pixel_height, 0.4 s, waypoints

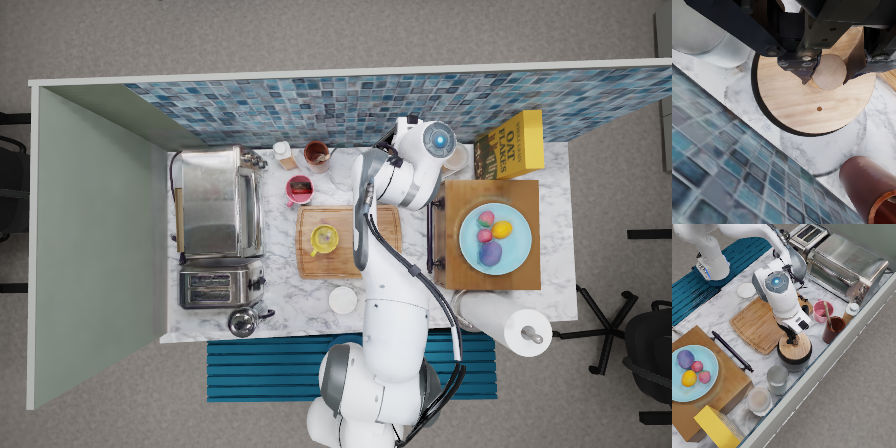R 134 850 223, -13 98 14, -75 -1 -66, 30. Camera 1061, -2 100 4, 100 2 0

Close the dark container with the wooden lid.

R381166206502501501476
